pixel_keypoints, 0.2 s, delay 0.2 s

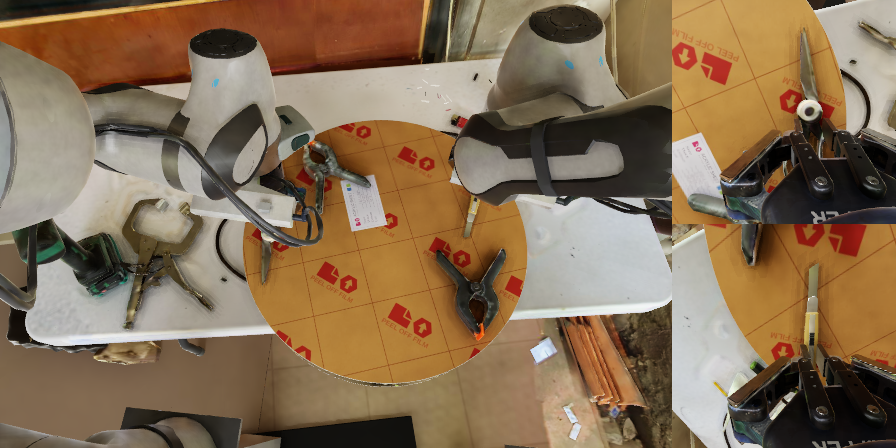R 248 -63 741, 5 41 91, -94 -28 18, 15. L -114 -5 734, 1 54 84, -99 -12 9, 30. Camera 763, -5 -41 -91

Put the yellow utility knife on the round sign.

R657388510643448510632444506 L425438501431501500442502503
